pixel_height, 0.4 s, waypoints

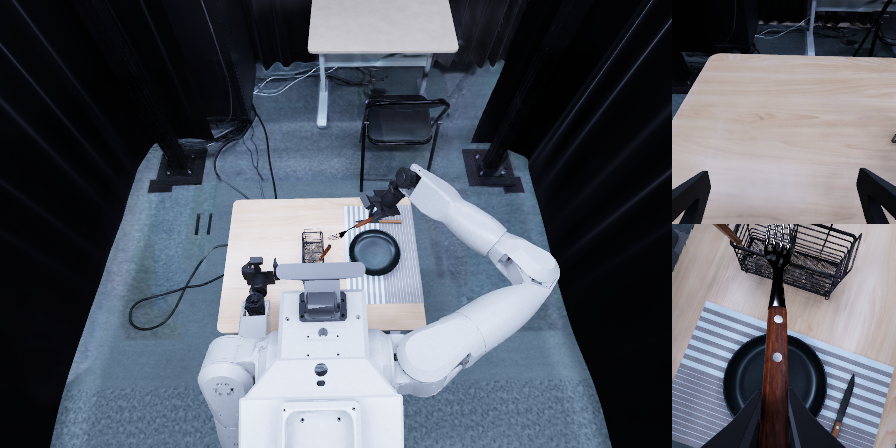R 112 1143 666, -49 85 -18, -36 0 93, 16. L -296 1333 587, -4 37 93, 100 0 4, 89. Camera 1453, -1 87 49, 100 1 0

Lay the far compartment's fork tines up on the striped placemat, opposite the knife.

R395256206491524531484 L263262120500500500500
